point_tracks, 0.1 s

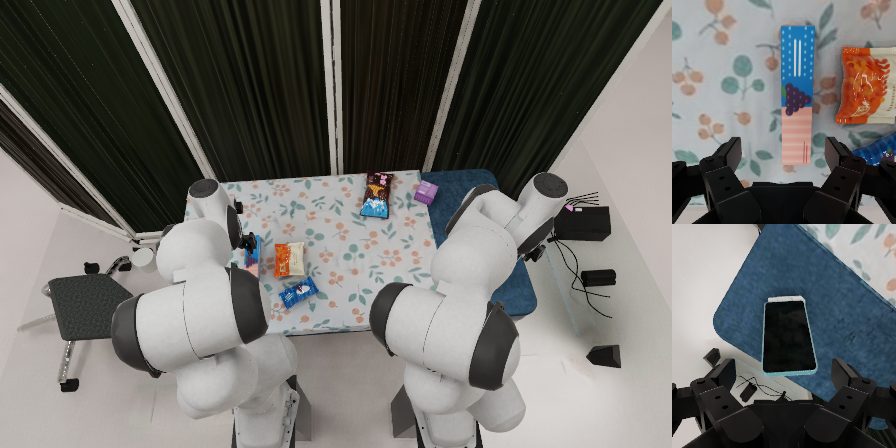R 489 64 1112, 14 44 89, -63 -65 42, 85. L -302 87 1213, 2 52 85, 100 -7 1, 74. Camera 1226, -2 -52 -85
0: (523.2, 228.2, 1.006)
1: (527.0, 259.7, 1.090)
2: (496.3, 234.4, 1.135)
10: (226.4, 232.6, 1.110)
11: (252.0, 251.5, 1.213)
12: (221.1, 253.7, 1.212)

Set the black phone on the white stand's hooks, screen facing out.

0: (521.1, 229.6, 1.006)
1: (524.9, 260.6, 1.091)
2: (493.7, 235.7, 1.134)
10: (226.5, 232.7, 1.110)
11: (252.2, 251.6, 1.213)
12: (221.1, 253.7, 1.212)
